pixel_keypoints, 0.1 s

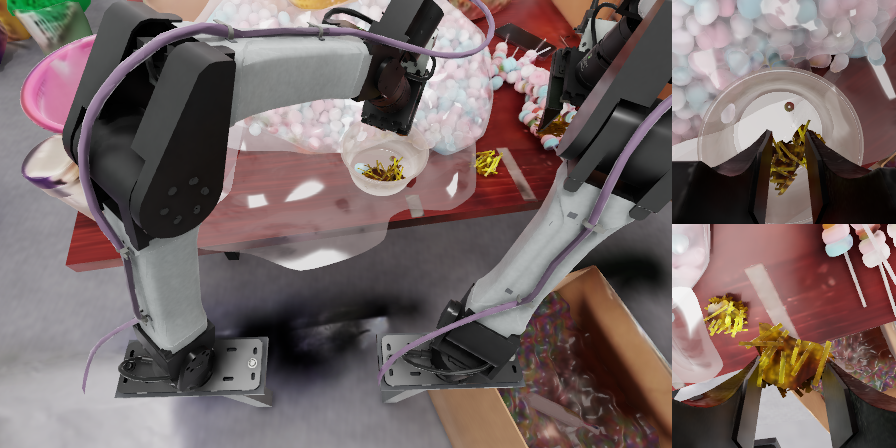R 379 -169 608, 6 20 98, 97 21 -10, 47. L 101 -173 625, 33 -13 94, 90 36 -26, 27. Camera 564, 1 -50 -87

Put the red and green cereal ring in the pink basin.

R769291500702348500739358501 L554340527576359525552348522
